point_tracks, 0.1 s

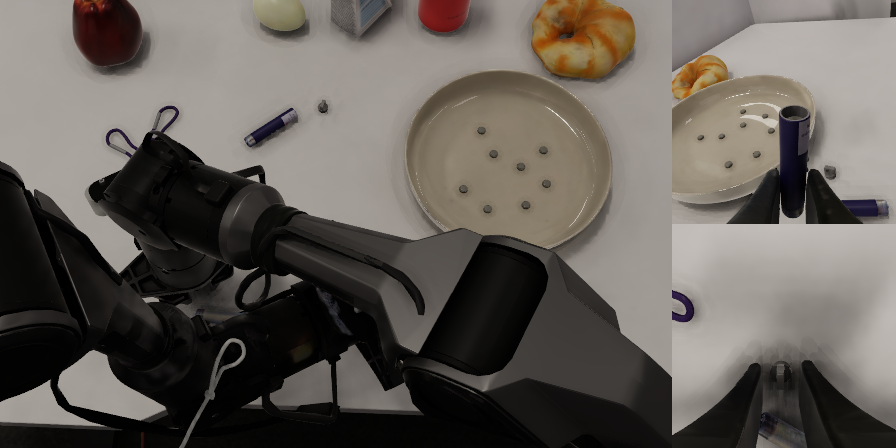R -136 58 744, -5 38 93, 87 -43 22, 18. L 77 43 666, 83 -32 46, 44 88 -19, 11. Camera 715, -2 -41 -91
0: (177.0, 238.9, 0.633)
1: (176.8, 292.6, 0.740)
2: (213.1, 274.7, 0.749)
10: (307.7, 327.0, 0.610)
11: (433.6, 290.5, 0.663)
12: (416.7, 258.2, 0.669)

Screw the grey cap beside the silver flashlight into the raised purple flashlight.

0: (176.2, 237.3, 0.630)
1: (176.6, 291.2, 0.737)
2: (212.2, 273.8, 0.745)
10: (307.8, 326.9, 0.610)
11: (430.6, 284.5, 0.664)
12: (419.8, 263.9, 0.668)
